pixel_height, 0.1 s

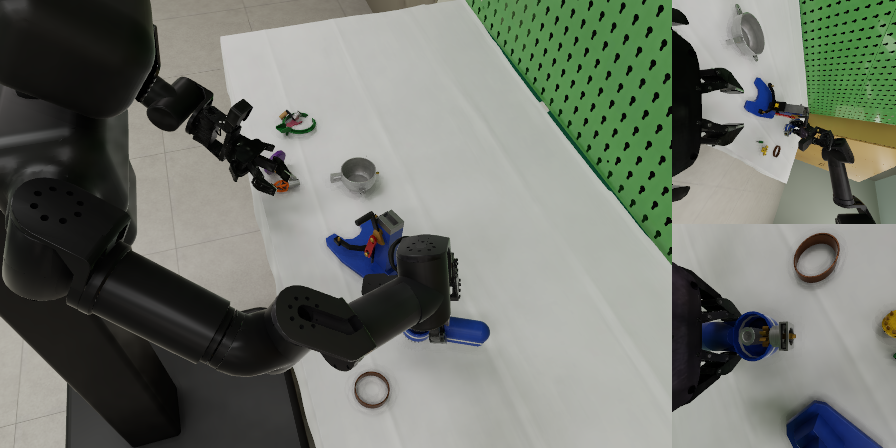R 212 991 503, 26 97 -5, 17 0 99, 44. L -128 923 837, 78 34 -53, -52 -13 -84, 48. Camera 1050, 0 79 61, 100 0 0

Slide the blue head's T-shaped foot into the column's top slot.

R441328060501500500488 L279183126500500500499
